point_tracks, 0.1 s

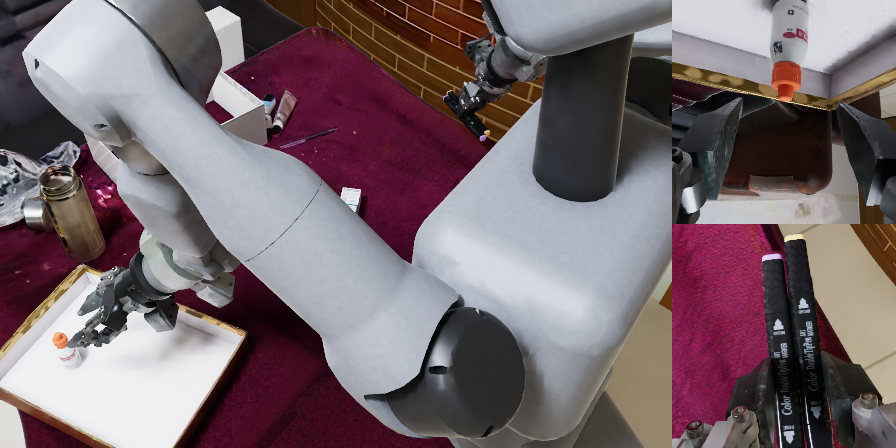R 258 -221 1338, -19 29 94, 91 -30 27, 29. L -365 146 956, -73 45 51, -2 74 -67, 53. Camera 899, 0 -68 -74
0: (491.0, 82.6, 1.226)
1: (455.9, 115.3, 1.332)
2: (477.3, 108.9, 1.345)
10: (126.4, 293.7, 0.895)
11: (70.5, 349.7, 0.932)
12: (84.8, 306.3, 0.981)

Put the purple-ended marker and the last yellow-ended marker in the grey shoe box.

0: (491.7, 75.0, 1.213)
1: (462.0, 105.9, 1.323)
2: (470.8, 103.4, 1.329)
10: (126.2, 293.5, 0.895)
11: (70.3, 349.8, 0.932)
12: (84.7, 306.2, 0.981)
